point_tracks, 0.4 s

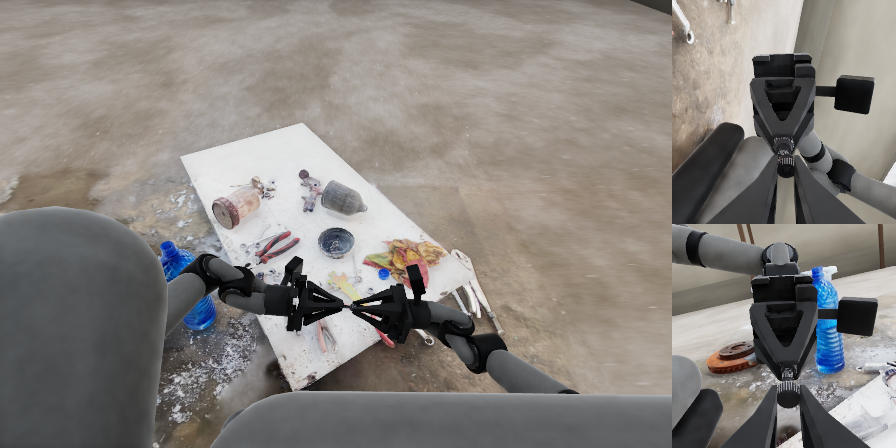R 43 163 641, -99 -12 -9, -1 -55 84, 13. L 1 156 637, 99 11 10, 14 -81 -57, 10. Base. Camera 767, 1 -71 -71
0: (418.3, 314.3, 0.652)
1: (358.8, 314.8, 0.627)
2: (357.8, 301.7, 0.655)
10: (273.7, 300.0, 0.625)
11: (337.9, 299.9, 0.628)
12: (335.6, 310.4, 0.646)
base: (0.000, 0.000, 0.000)

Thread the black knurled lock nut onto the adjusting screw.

0: (418.5, 314.4, 0.652)
1: (358.7, 312.1, 0.633)
2: (358.1, 304.2, 0.650)
10: (274.2, 299.5, 0.626)
11: (337.8, 301.5, 0.634)
12: (336.2, 308.4, 0.645)
